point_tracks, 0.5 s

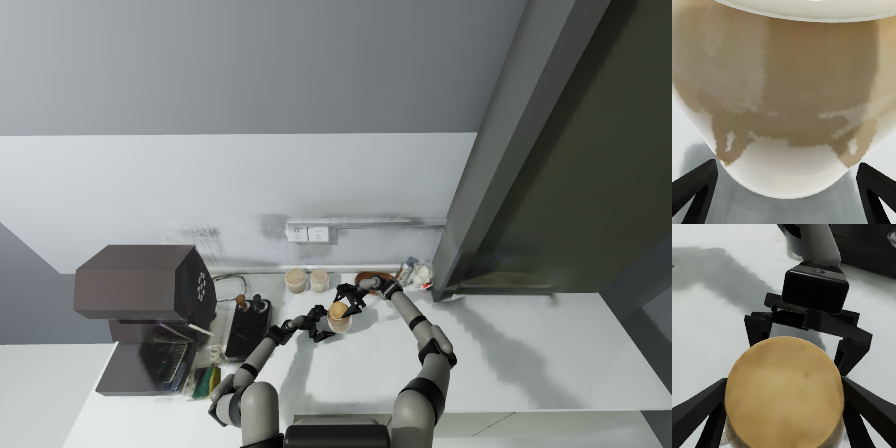R 15 332 1164, -70 69 20, -45 -64 62, 68. L -22 418 1243, 89 18 42, 18 70 -69, 89. Camera 1227, 0 -70 -72
0: (361.6, 289.1, 1.140)
1: (345.0, 318.1, 1.137)
2: (334.8, 299.7, 1.192)
10: (303.8, 322.6, 1.193)
11: (333.0, 336.3, 1.205)
12: (328.5, 312.0, 1.280)

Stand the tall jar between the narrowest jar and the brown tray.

0: (364.0, 294.1, 1.126)
1: (342.0, 317.4, 1.140)
2: (337.6, 301.0, 1.188)
10: (293.2, 317.8, 1.196)
11: (322.6, 332.7, 1.186)
12: (321.6, 307.8, 1.264)
